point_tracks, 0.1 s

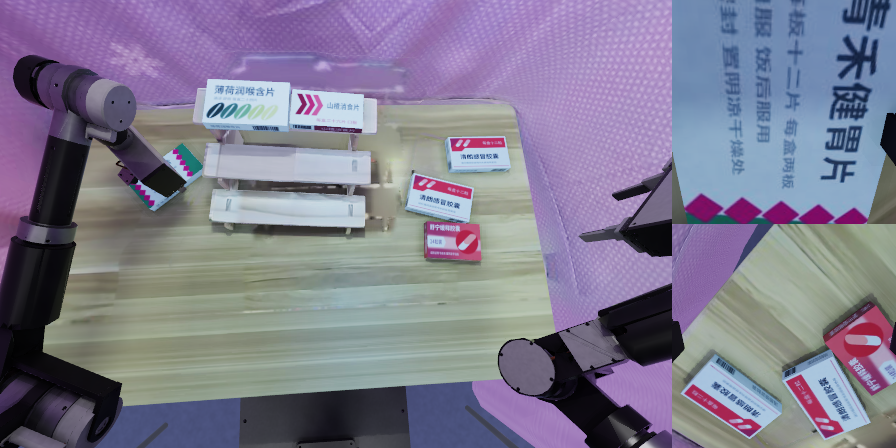R 400 -13 424, -2 21 98, -70 70 -16, 82. L -346 -101 595, -12 17 98, -70 -71 4, 69. Camera 595, 5 -22 -98
0: (714.3, 188.5, 0.307)
1: (626.0, 191.6, 0.433)
2: (588.7, 239.5, 0.416)
10: (135.9, 150.7, 0.478)
11: (153.9, 159.9, 0.597)
12: (183.2, 190.4, 0.593)

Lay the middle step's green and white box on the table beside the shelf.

0: (714.3, 188.6, 0.307)
1: (626.1, 191.6, 0.433)
2: (588.6, 239.5, 0.416)
10: (136.6, 151.0, 0.480)
11: (152.3, 158.1, 0.599)
12: (185.6, 192.7, 0.595)
